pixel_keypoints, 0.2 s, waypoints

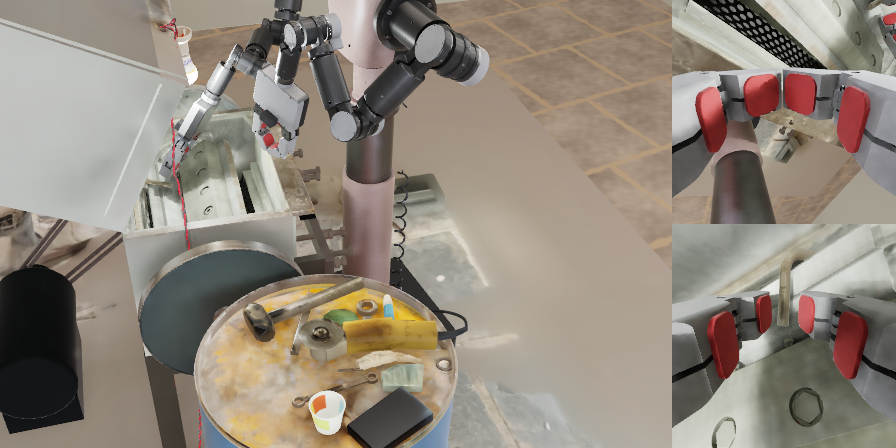R -493 -152 2455, -52 75 42, 20 -37 91, 33. L -177 -196 2241, -19 57 80, -68 -66 31, 0. Base. Head -6 60. Camera 1378, 0 -79 -61

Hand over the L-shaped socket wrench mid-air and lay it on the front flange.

R351375500330428498338419501 L440347500432387500437395500 B500500499 E501500
